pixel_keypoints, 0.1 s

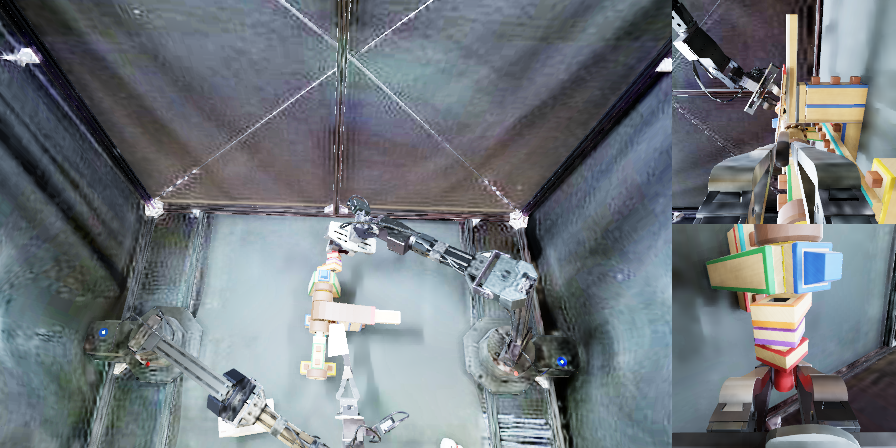R -6 70 1218, -54 30 79, -83 -35 -43, 14. L 29 366 1063, 5 -89 44, -2 44 90, 10. Camera 1246, 2 -44 -90

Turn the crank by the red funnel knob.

R525523510505543507499539512 L510800500511721496512719505
